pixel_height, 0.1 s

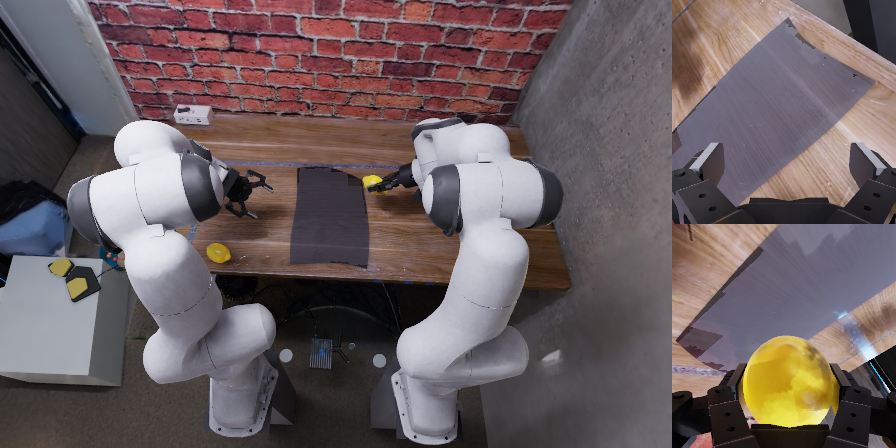R 144 961 758, -77 62 17, -50 -41 -76, 52. L -212 939 664, 74 66 -11, -52 46 -72, 85. Camera 1096, 1 85 53, 100 -1 0

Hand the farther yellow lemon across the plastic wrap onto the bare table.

R387181126513496490460 L249210153490496508499
